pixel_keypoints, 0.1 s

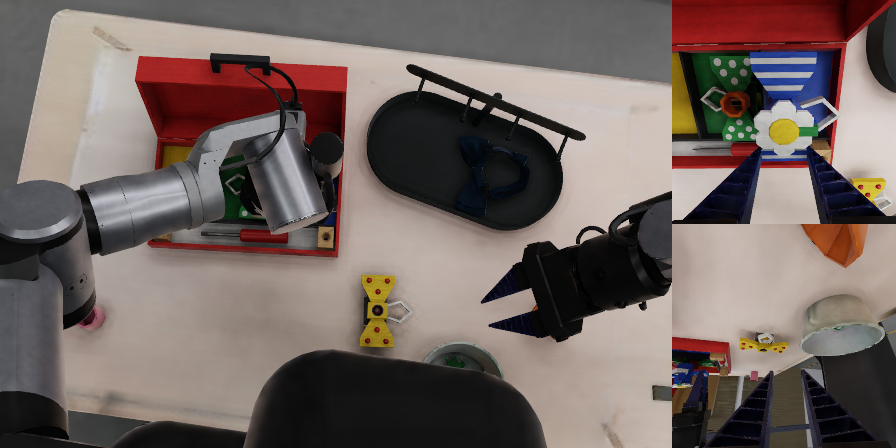R 207 116 1104, -61 31 73, 29 94 -16, 31. L -61 -22 1174, 0 8 100, 100 4 0, 48. Camera 1222, 0 -18 -98

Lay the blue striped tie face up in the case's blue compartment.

R729596500651605500662655500 L453463502466477501450476501
